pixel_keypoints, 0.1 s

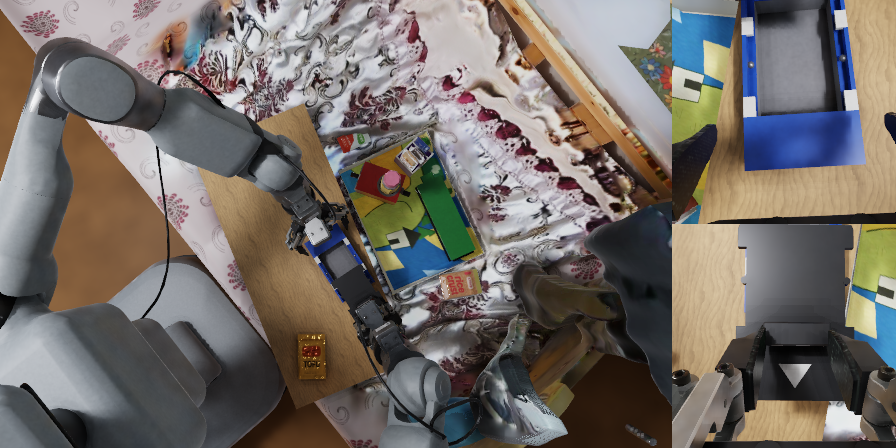R 65 174 1188, -21 -31 93, 84 -54 1, 40. L -18 40 1233, 30 48 82, -84 55 -1, 99. Camera 1390, -1 -5 -100

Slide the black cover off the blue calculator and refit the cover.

R545661500525623500533616500 L473486496466549497514503497
